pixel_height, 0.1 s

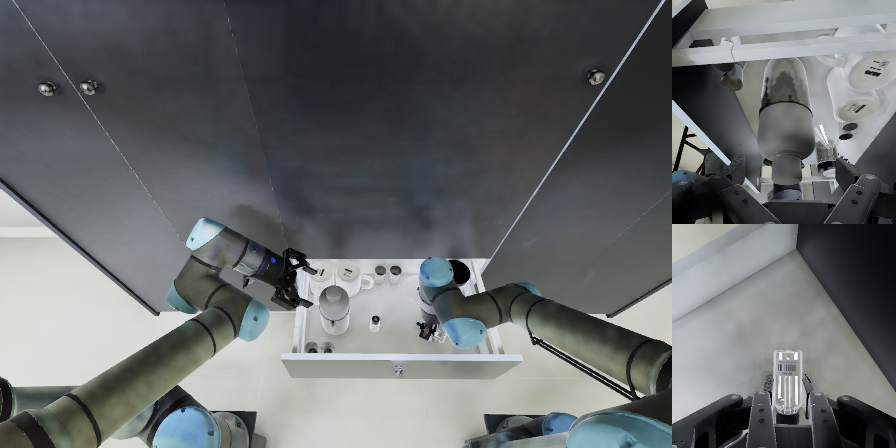R 264 945 336, 16 98 -10, -56 1 -83, 28. L -78 742 377, 73 68 -7, 10 0 99, 87. Camera 977, -2 78 62, 100 3 0

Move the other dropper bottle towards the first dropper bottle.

R432332031500495500472 L313289235500500500501
